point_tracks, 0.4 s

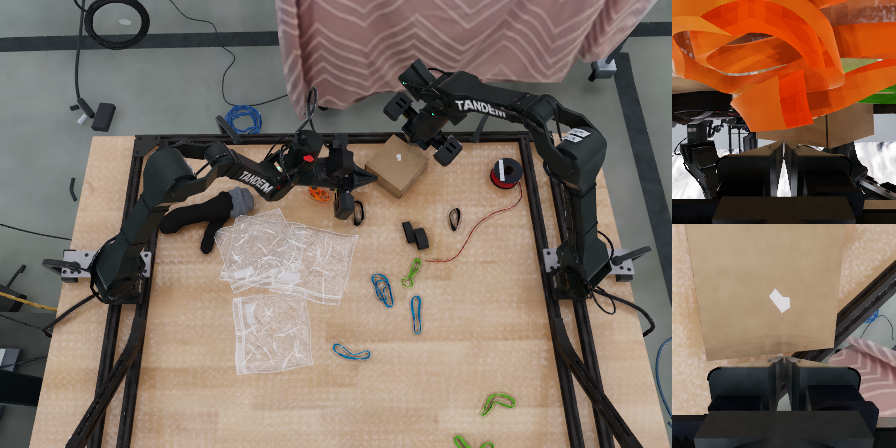R 175 -191 1161, -20 23 95, -74 -67 1, 0. L 81 -101 1119, 95 4 32, -8 -93 35, 0. Camera 1043, 0 -38 -92
0: (431.1, 119.8, 1.046)
1: (414.8, 144.7, 1.161)
2: (408.4, 138.9, 1.161)
10: (320.8, 174.7, 1.080)
11: (371.6, 174.7, 1.122)
12: (372.5, 182.8, 1.115)

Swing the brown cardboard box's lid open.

0: (429.9, 121.1, 1.046)
1: (413.6, 145.6, 1.160)
2: (407.2, 139.8, 1.160)
10: (324.8, 171.0, 1.082)
11: (375.5, 171.0, 1.124)
12: (376.5, 179.0, 1.117)
